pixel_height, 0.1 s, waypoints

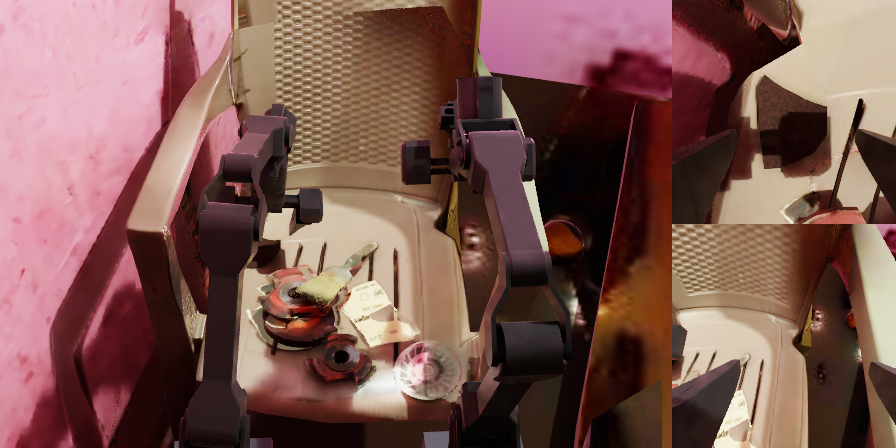R 183 800 992, -2 66 75, 100 -1 4, 86. L -124 1026 1092, -11 98 17, 99 10 7, 83. Camera 1084, 0 68 73, 100 0 0

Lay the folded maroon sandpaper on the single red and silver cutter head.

L267238032500499499498
